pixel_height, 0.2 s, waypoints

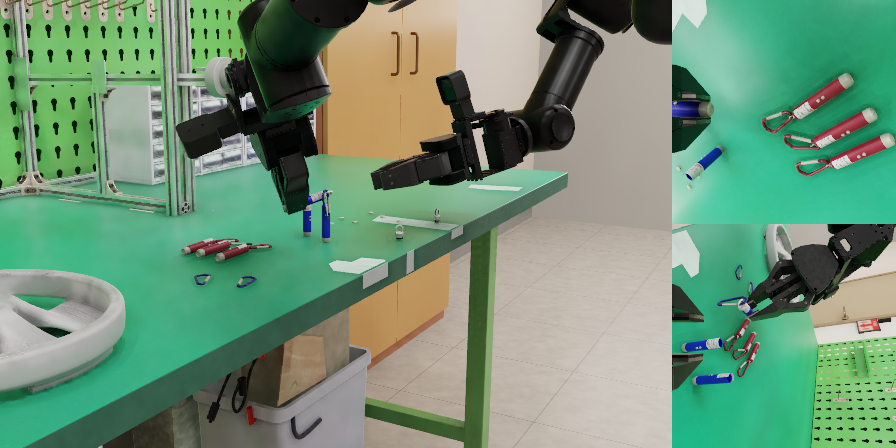R 75 206 1250, -89 22 -40, -38 13 92, 26. L -61 220 1144, 10 87 48, -39 -41 83, 13. Camera 297, 0 22 98, 100 0 0

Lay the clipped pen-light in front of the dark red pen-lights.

R385179091500515489500 L293203074490486498498
